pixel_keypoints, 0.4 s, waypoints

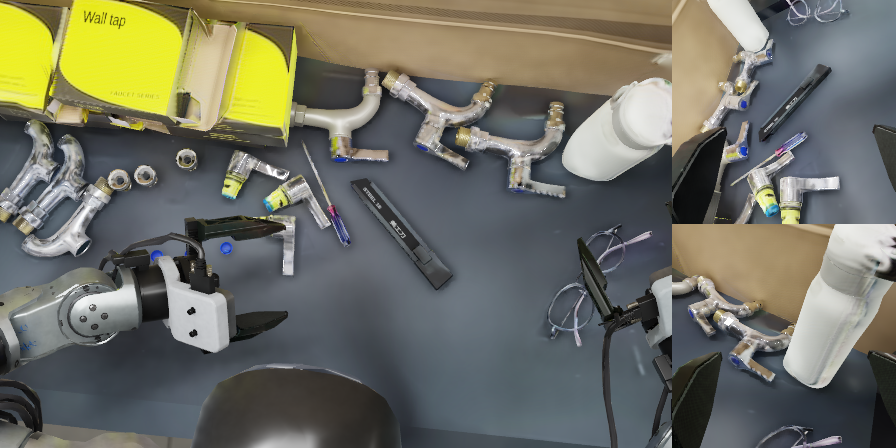R 273 7 826, -33 -85 40, 93 -38 -5, 82. L -57 46 826, 91 -13 40, -1 95 32, 82. Camera 943, 0 -15 -99

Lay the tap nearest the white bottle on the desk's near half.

R820626485698502493796420485 L312604500440649500439497500
